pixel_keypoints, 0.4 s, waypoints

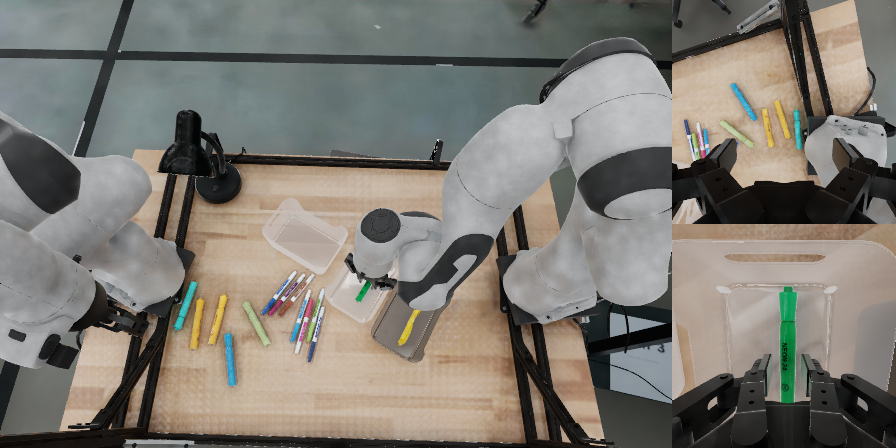R 80 142 1040, 0 43 90, 85 48 -23, 27. L -359 159 679, -2 42 91, -95 -29 11, 85. Camera 1043, 2 -42 -91

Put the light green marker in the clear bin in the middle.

R531560502520577501533590504 L242618500253630500310660500
